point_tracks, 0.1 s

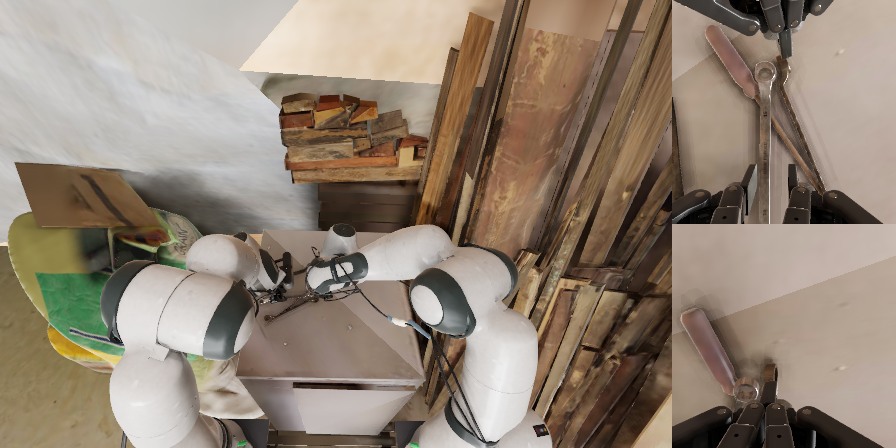R -68 259 1146, -26 69 67, 43 71 -57, 1. L -192 257 1132, 25 60 76, 12 76 -64, 30. Camera 1107, 3 -63 -78
0: (325.0, 275.7, 1.065)
1: (316.2, 292.5, 1.151)
2: (318.4, 297.2, 1.140)
10: (269.3, 279.5, 1.041)
11: (283.0, 301.4, 1.116)
12: (282.8, 288.9, 1.148)

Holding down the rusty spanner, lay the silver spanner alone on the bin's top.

0: (325.2, 277.4, 1.074)
1: (316.5, 294.0, 1.160)
2: (318.7, 298.5, 1.149)
10: (270.3, 281.2, 1.063)
11: (283.1, 302.1, 1.140)
12: (282.7, 289.7, 1.172)
